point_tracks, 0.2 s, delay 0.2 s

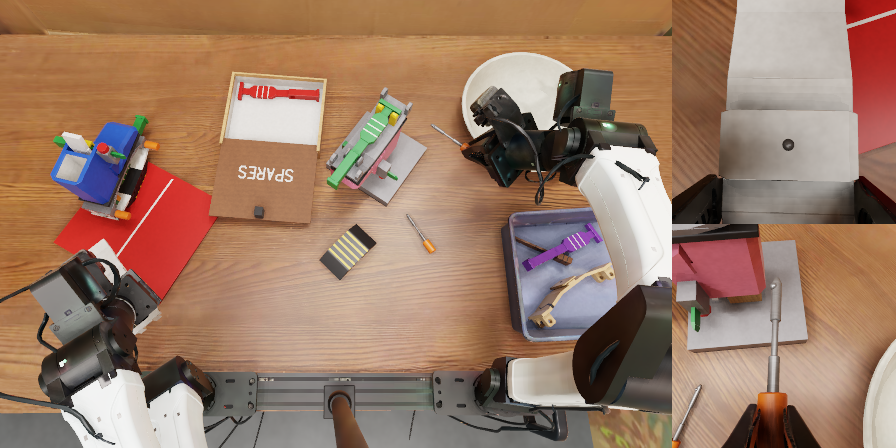R 227 -123 713, -49 -16 86, 67 -70 25, 13. L -345 117 691, -34 -11 93, 74 -64 20, 56. Camera 816, 1 -30 -95
0: (536.6, 150.8, 0.610)
1: (466.5, 156.8, 0.709)
2: (478.2, 143.7, 0.718)
10: (111.3, 320.3, 0.579)
11: (141.9, 281.0, 0.698)
12: (102.4, 312.8, 0.683)

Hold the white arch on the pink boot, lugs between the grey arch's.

0: (528.8, 135.9, 0.605)
1: (458.2, 142.0, 0.701)
2: (464.2, 133.1, 0.706)
10: (134.3, 298.2, 0.556)
11: (155.0, 264.7, 0.671)
12: (134.9, 277.3, 0.665)
